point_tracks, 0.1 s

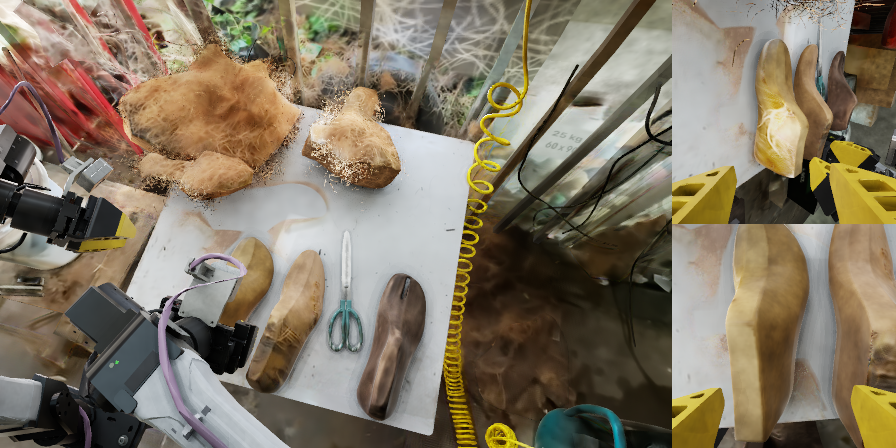R -173 146 633, 11 -1 99, 95 29 -10, 75. L -321 18 645, 78 31 54, 62 -24 -75, 56. Camera 762, 0 -38 -93
0: (179.9, 346.5, 0.513)
1: (188.7, 312.8, 0.638)
2: (248.3, 333.2, 0.628)
10: (28.5, 209.9, 0.580)
11: (128.5, 230.3, 0.617)
12: (116.0, 241.7, 0.673)

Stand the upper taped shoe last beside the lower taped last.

0: (200.5, 372.6, 0.459)
1: (194.8, 327.4, 0.578)
2: (261.6, 350.0, 0.580)
10: (28.5, 209.9, 0.580)
11: (128.4, 230.4, 0.617)
12: (116.0, 241.6, 0.673)
